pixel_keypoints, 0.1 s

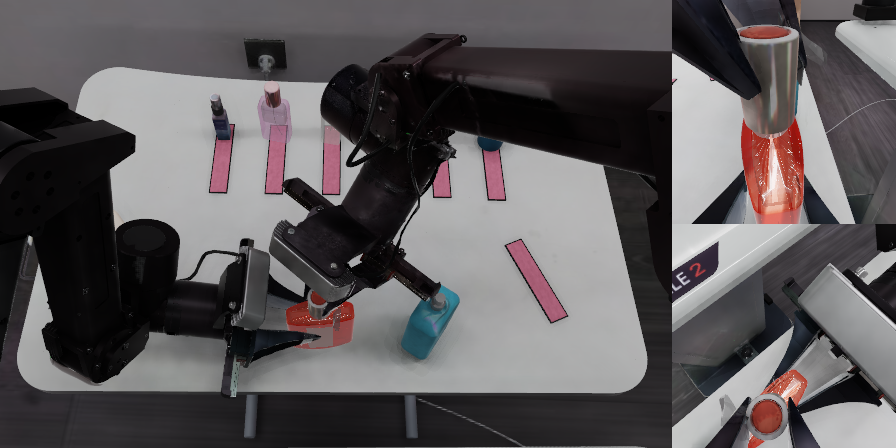R -13 70 595, -45 79 42, -75 -59 29, 22. L -29 106 658, 97 14 18, -4 89 -45, 29. Camera 691, 1 -45 -89

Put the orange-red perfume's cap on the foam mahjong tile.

R548436447497609452474578447 L359639511469677529469631523
